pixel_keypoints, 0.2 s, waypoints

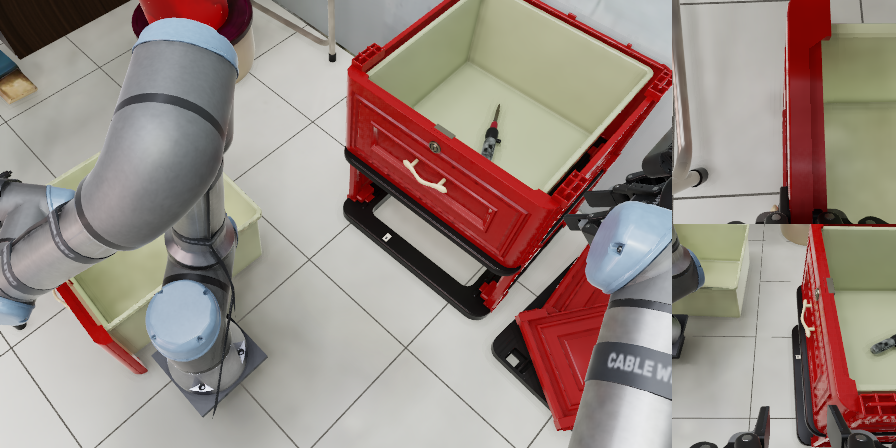R 302 -17 638, -42 -1 91, 71 -63 32, 42. L -607 55 1059, -16 34 93, 73 -60 34, 14. Camera 1119, 0 -51 -86

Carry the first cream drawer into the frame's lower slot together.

R832472530719506519747454523 L187497507212524503203533507
